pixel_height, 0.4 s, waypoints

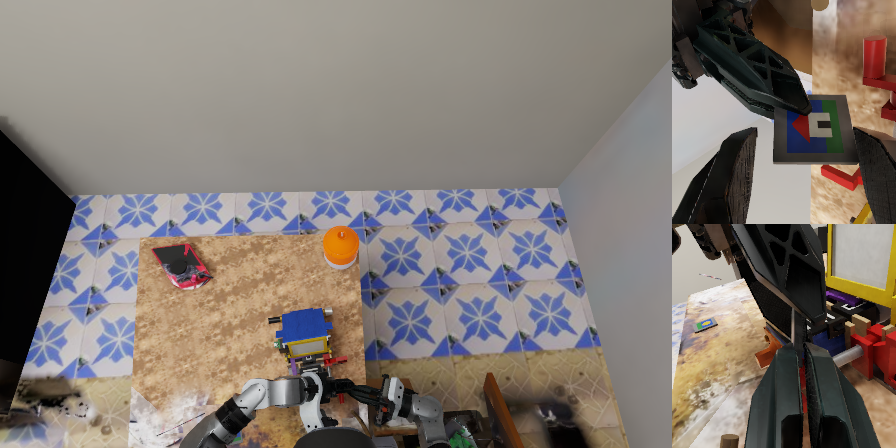R 49 1072 119, -96 -1 26, 26 21 94, 3. L 30 1063 125, 66 73 15, -74 67 4, 45. Camera 1146, 1 90 44, 100 -2 0

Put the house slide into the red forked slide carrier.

R351390073499502500497 L325386113499492497501
